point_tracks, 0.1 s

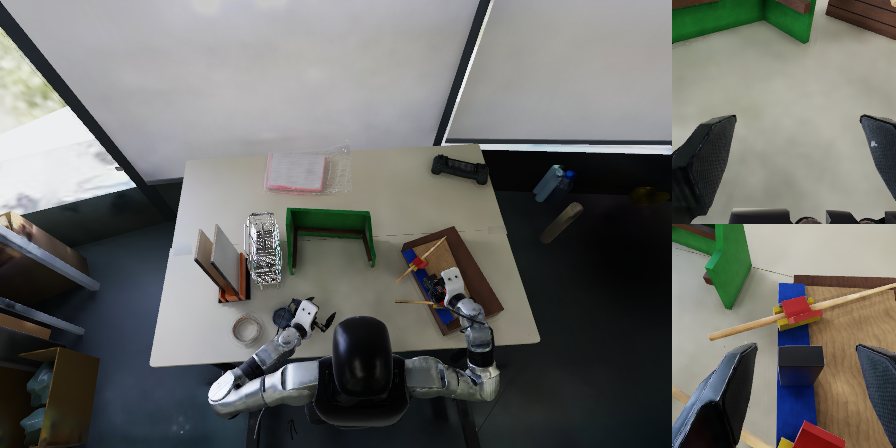R 290 158 1074, -31 -45 84, 93 -34 16, 58. L -38 247 1094, 56 -44 71, 81 48 -34, 78. Camera 1175, -2 -49 -87
0: (459.5, 304.3, 0.974)
1: (423.5, 283.0, 1.068)
2: (447.1, 273.4, 1.080)
10: (297.8, 332.9, 1.009)
11: (336.6, 316.1, 1.077)
12: (310.3, 297.9, 1.111)

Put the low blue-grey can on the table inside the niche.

0: (458.9, 304.3, 0.974)
1: (422.7, 283.2, 1.068)
2: (446.3, 273.4, 1.080)
10: (286.2, 336.8, 1.012)
11: (323.0, 318.6, 1.092)
12: (295.2, 303.0, 1.121)
